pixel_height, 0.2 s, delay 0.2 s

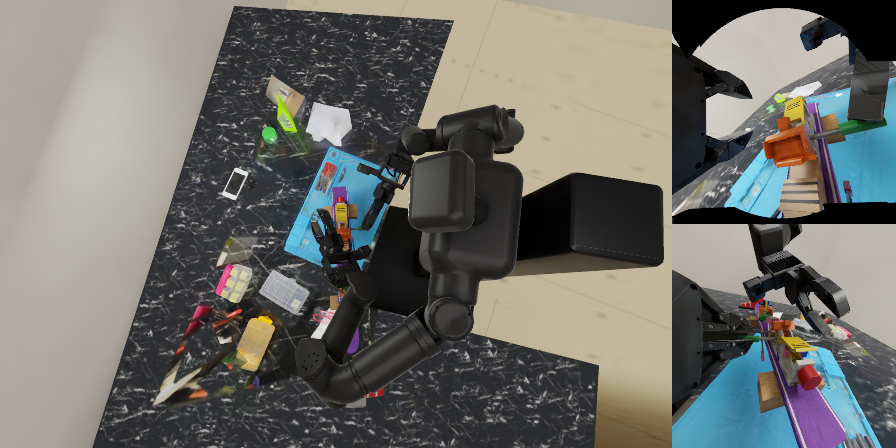R 107 1169 221, -44 44 -78, -4 86 50, 14. L -64 1114 241, -38 42 83, -31 79 -54, 65. Camera 1259, 0 98 19, 100 0 0

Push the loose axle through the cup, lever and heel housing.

R364226091500500499493 L317217145500500500501
